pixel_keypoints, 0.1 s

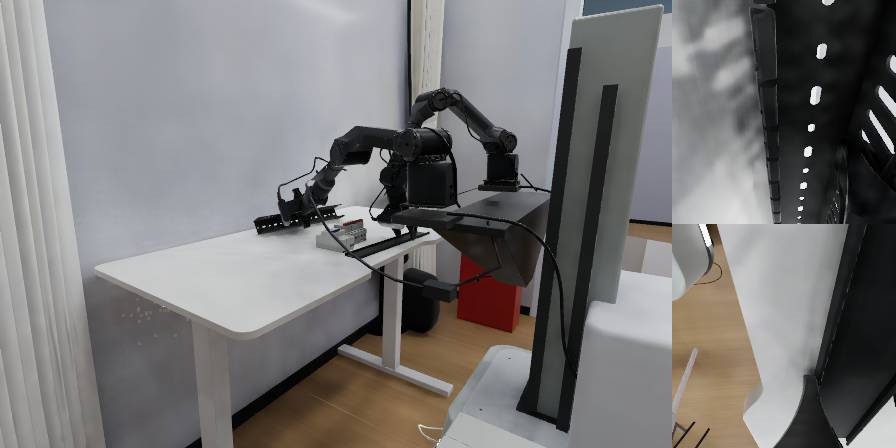R 228 35 1264, 27 82 50, -75 -14 64, 50. L -152 -39 1420, -41 23 88, -30 -95 11, 3. Camera 314, 0 -98 -21

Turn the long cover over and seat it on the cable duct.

R562470500573517510565514490 L471466499459478498460482499
